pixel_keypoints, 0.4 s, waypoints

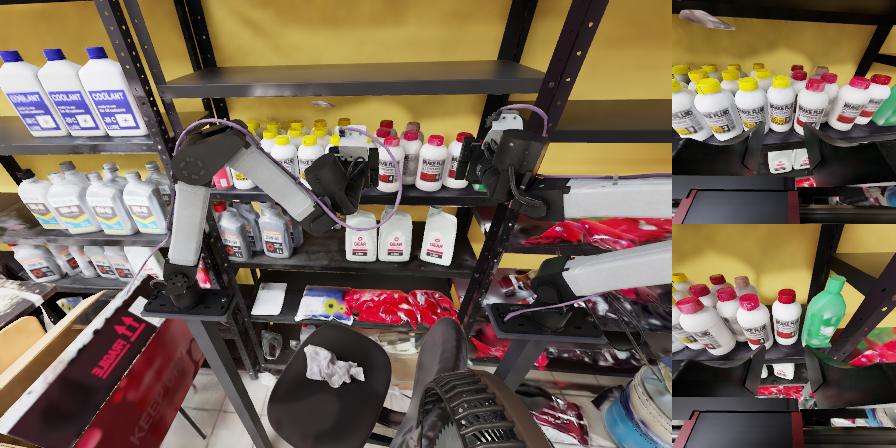R 342 -152 713, 13 -61 78, 99 5 -12, 62. L 60 -156 744, 20 -74 65, 97 8 -21, 61. Camera 443, -3 -81 -59

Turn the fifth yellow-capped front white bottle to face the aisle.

R651445499619408500657409498 L513467500538423506504420505
